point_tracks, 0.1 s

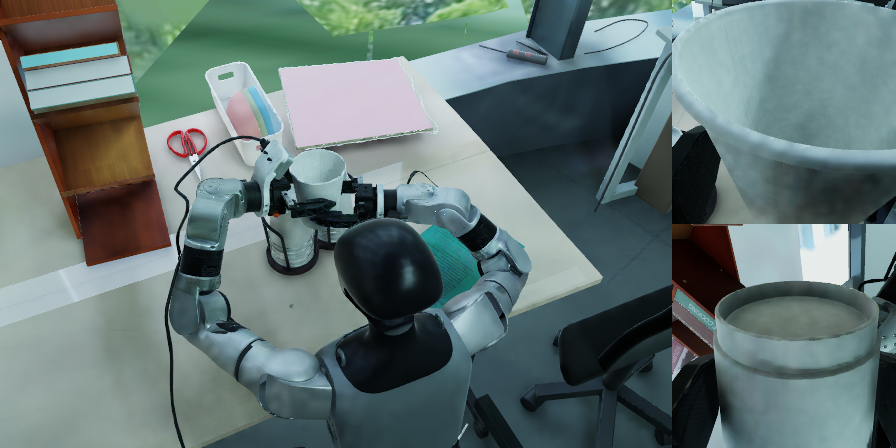R -31 -35 1110, -100 1 0, 0 67 -74, 69. L -25 -58 1092, 90 -13 41, 39 61 -68, 78. Camera 1117, 1 -63 -77
0: (390.2, 202.0, 1.110)
1: (317.4, 185.5, 1.143)
2: (316.5, 220.9, 1.077)
10: (249.5, 196.3, 1.043)
11: (332.5, 206.2, 1.059)
12: (309.5, 171.1, 1.125)

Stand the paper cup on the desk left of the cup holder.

0: (390.2, 202.1, 1.110)
1: (317.5, 182.9, 1.149)
2: (316.5, 224.1, 1.071)
10: (246.4, 196.5, 1.043)
11: (328.6, 205.6, 1.061)
12: (307.8, 172.9, 1.123)
